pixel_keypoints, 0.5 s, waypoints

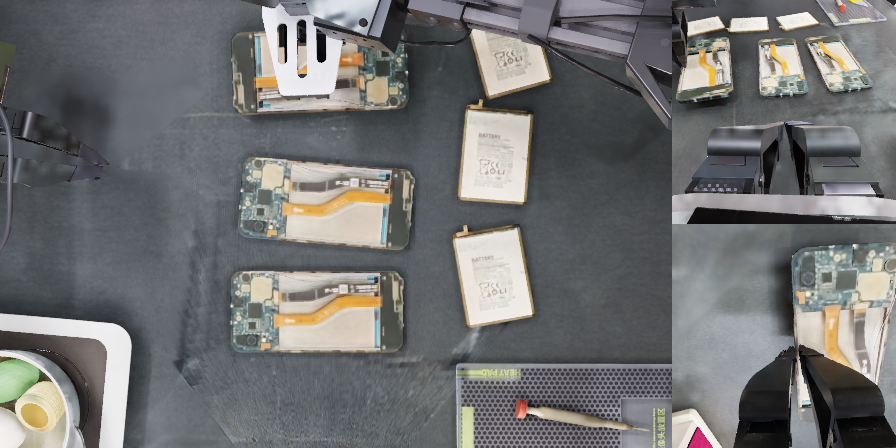R -14 -169 836, 16 1 99, 1 100 -2, 1. L -198 -49 787, 86 17 47, -19 98 -2, 0. Camera 865, -2 -2 -100

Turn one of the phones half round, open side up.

R463166527494204522494231522 L120362500256428500260392500
